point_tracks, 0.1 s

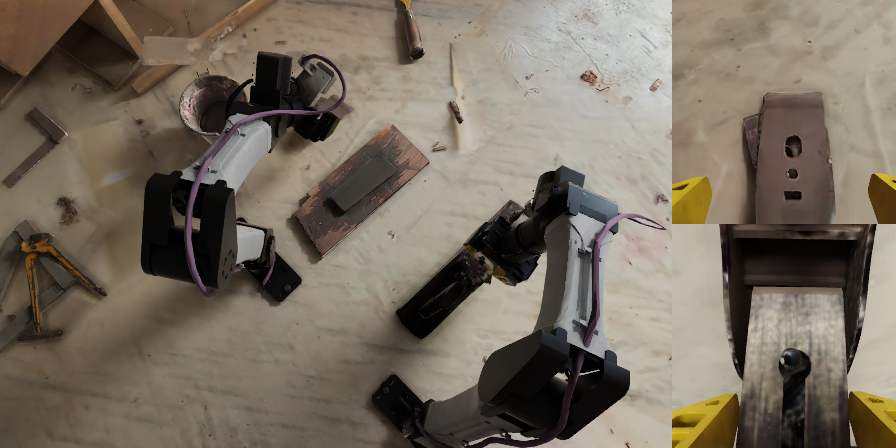R 289 70 734, -20 36 91, 71 70 -12, 56. L -43 -248 806, 44 -34 83, 76 64 -14, 81. Camera 820, 0 -23 -97
0: (526.1, 240.8, 0.624)
1: (470.7, 246.6, 0.738)
2: (500.3, 274.5, 0.729)
10: (284.7, 112.5, 0.706)
11: (333.7, 121.2, 0.799)
12: (298.0, 92.8, 0.813)

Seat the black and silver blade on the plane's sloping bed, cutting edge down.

0: (522.1, 243.1, 0.628)
1: (471.1, 251.5, 0.741)
2: (493.3, 272.6, 0.734)
10: (284.7, 112.5, 0.706)
11: (333.7, 121.1, 0.799)
12: (298.0, 92.9, 0.813)
